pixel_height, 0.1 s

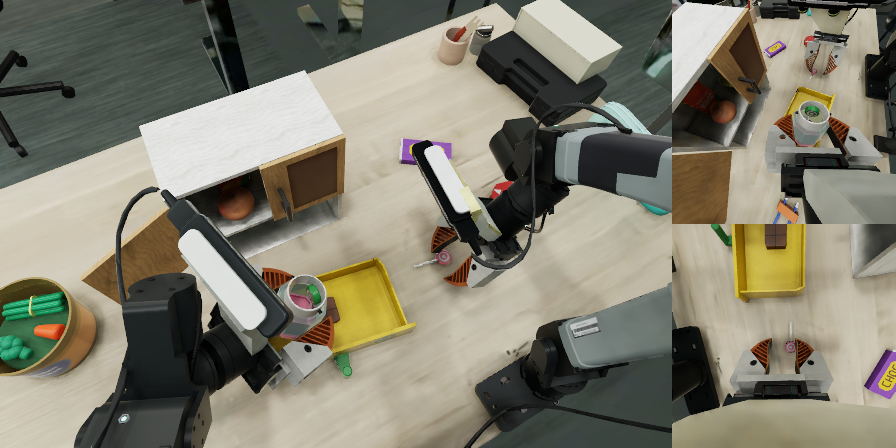R 183 631 258, -45 87 -20, -30 6 95, 48. L -46 531 153, 56 61 56, 67 8 -74, 63. Camera 659, 0 89 46, 100 0 0

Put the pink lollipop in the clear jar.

R453248038507499503501 L301307127500500500485
